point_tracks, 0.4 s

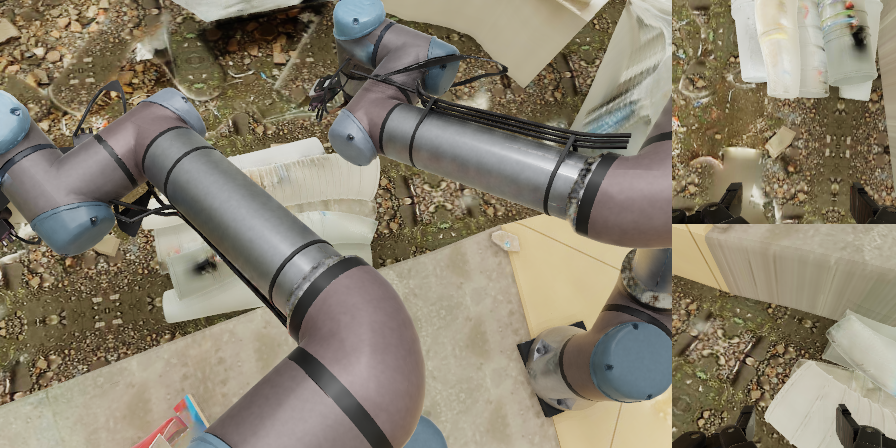R 63 -141 1148, 10 53 84, -78 56 -26, 67. L -417 -27 942, -16 27 95, 24 94 -22, 87. Camera 1251, 16 -26 -95
0: (366.2, 104.3, 1.047)
1: (387.5, 136.6, 1.160)
2: (351.6, 161.4, 1.137)
10: (41.1, 180.5, 0.828)
11: (69.1, 239.7, 0.930)
12: (58.9, 174.3, 0.954)

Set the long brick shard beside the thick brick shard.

0: (443.5, 155.8, 1.022)
1: (459.9, 175.0, 1.137)
2: (436.3, 211.7, 1.111)
10: (41.1, 180.7, 0.828)
11: (69.1, 240.0, 0.930)
12: (58.8, 174.2, 0.954)
